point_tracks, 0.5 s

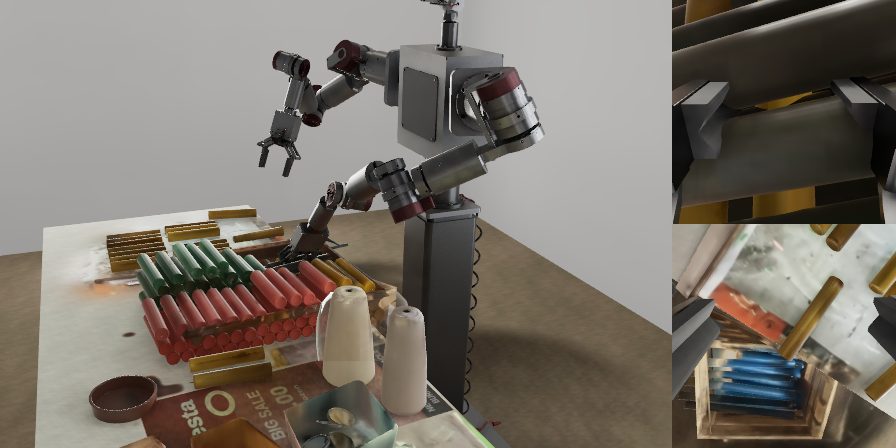R -206 -166 2365, -28 93 21, -85 -35 40, 82. L -131 134 2123, -36 61 70, 90 2 44, 41. Camera 911, 0 -94 -34
0: (282.7, 137.5, 2.339)
1: (285.7, 178.0, 2.344)
2: (260.2, 167.9, 2.386)
10: (304.9, 245.5, 2.038)
11: (300.9, 269.7, 2.136)
12: (281.4, 269.8, 2.109)

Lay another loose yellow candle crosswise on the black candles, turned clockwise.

10: (304.0, 220.4, 1.996)
11: (299.0, 246.4, 2.094)
12: (279.7, 246.7, 2.064)
